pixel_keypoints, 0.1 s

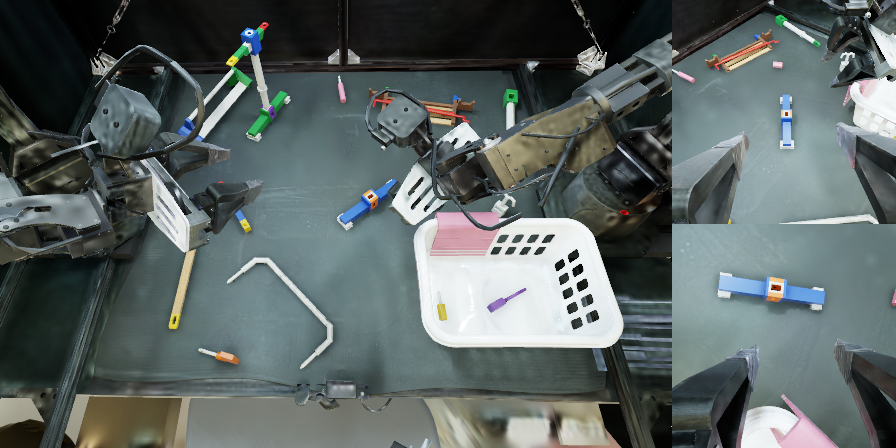R 111 -63 624, -27 -3 96, 67 -72 17, 49. L -115 -63 472, 71 -35 61, 66 63 -41, 60. Camera 674, -2 -50 -87

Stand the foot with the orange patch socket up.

R588410558545459548571421551 L299469500422451500384393500
